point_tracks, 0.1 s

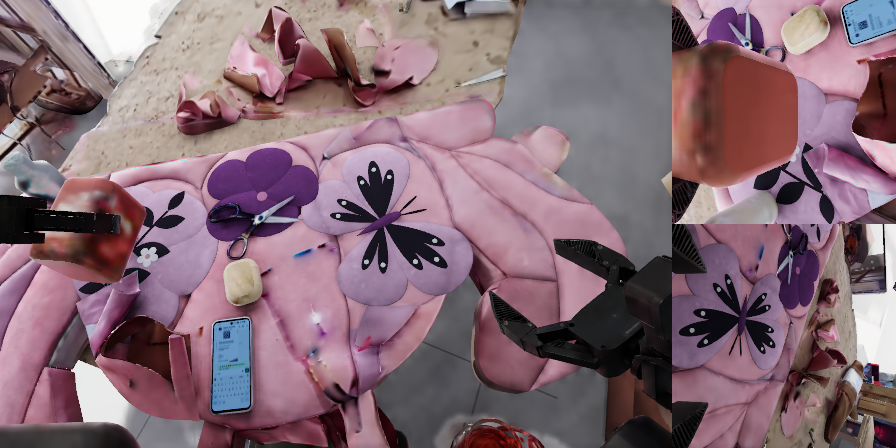R 236 55 515, -38 -39 84, 80 -59 8, 103. L -363 -2 585, 16 3 99, -99 -6 16, 90. Camera 823, -11 -45 -88
0: (601.3, 320.6, 0.414)
1: (479.0, 294.3, 0.509)
2: (550.1, 238.0, 0.520)
10: (16.3, 219.5, 0.467)
11: (61.6, 220.5, 0.594)
12: (126.6, 224.8, 0.576)

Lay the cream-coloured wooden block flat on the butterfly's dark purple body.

0: (553.0, 282.8, 0.441)
1: (443.5, 274.7, 0.533)
2: (501.7, 209.2, 0.543)
10: (16.2, 219.6, 0.467)
11: (73.3, 221.3, 0.591)
12: (114.2, 224.0, 0.580)
